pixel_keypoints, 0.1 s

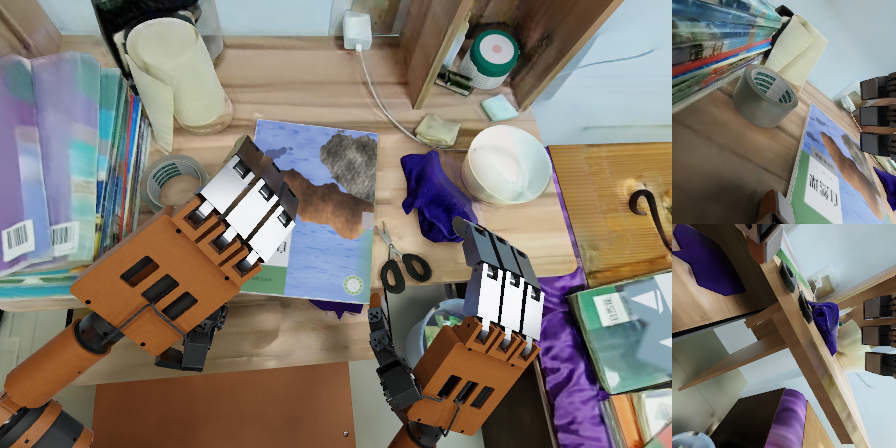R 113 103 597, -39 -36 85, -91 31 -28, 114, tips -129 -30 147, -226 -162 111, -203 -195 108, -176 -221 95. L -161 32 564, -26 -15 95, 10 -99 -13, 115, tips -131 42 141, -206 170 113, -183 202 110, -153 225 99. Camera 601, 9 -33 -94

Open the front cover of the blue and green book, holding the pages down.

R626673500t500500500i501500501m500500500r500500500 L390567501394467501388599500t501500500i500500500m500500500
